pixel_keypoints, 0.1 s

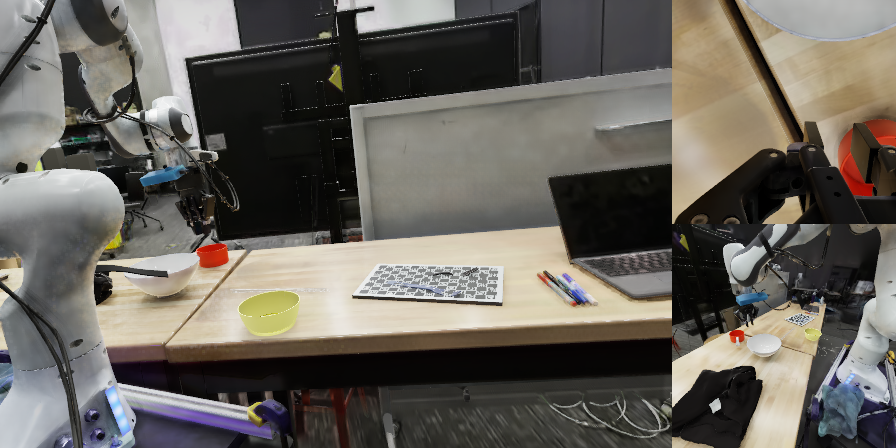R -359 15 1192, 21 96 16, -83 8 56, 27. Camera 375, -11 -97 -23

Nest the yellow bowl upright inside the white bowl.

R357447455375514458365516454
